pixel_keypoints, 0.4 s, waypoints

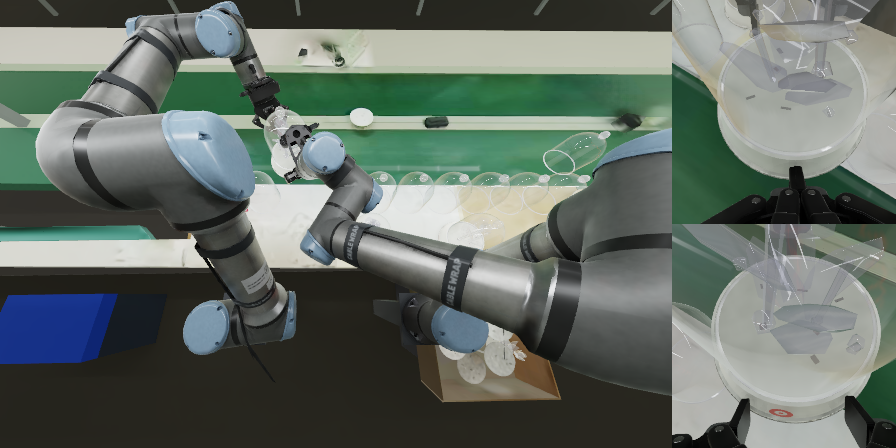R -108 -175 677, -28 -13 95, 84 -51 18, 76. L -192 -303 710, 28 70 66, -84 51 -18, 0. Camera 755, 1 -33 -94

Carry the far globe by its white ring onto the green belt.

R471403510454421507476403506 L423310509441366509443365506
